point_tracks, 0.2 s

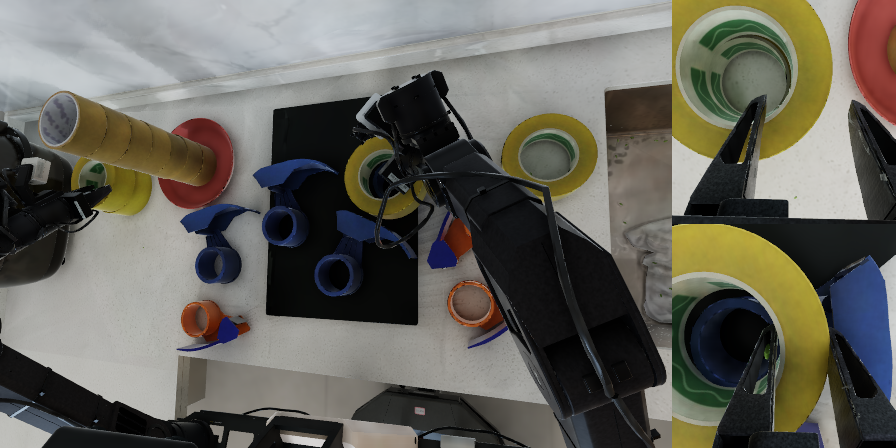R 108 -118 634, -8 -26 96, 64 -75 -15, 28. L -490 -69 819, 31 -49 81, 93 -1 -36, 48. Camera 719, -34 -10 -93
0: (427.5, 157.3, 0.519)
1: (394.3, 161.3, 0.638)
2: (414.8, 137.5, 0.631)
10: (42.2, 218.4, 0.721)
11: (107.5, 189.3, 0.807)
12: (83.6, 190.5, 0.831)

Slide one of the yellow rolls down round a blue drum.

0: (431.6, 159.3, 0.518)
1: (403.4, 155.4, 0.635)
2: (411.9, 145.5, 0.632)
10: (42.3, 218.5, 0.722)
11: (107.5, 189.4, 0.807)
12: (83.7, 190.6, 0.831)
